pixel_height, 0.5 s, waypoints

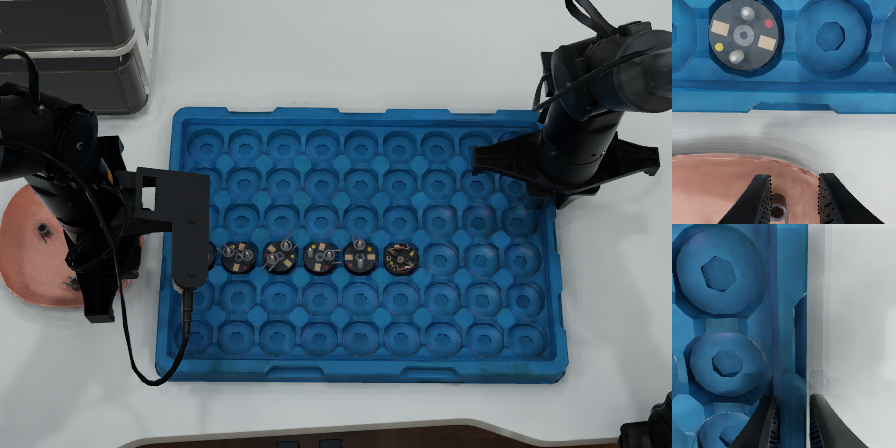R 203 940 448, 0 100 1, 100 0 -1, 12. L -188 912 369, 7 100 -1, 3 -1 -100, 19. Camera 970, 0 91 40, 100 0 0

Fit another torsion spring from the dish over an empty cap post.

R550193030500500500488 L078268053500490508501
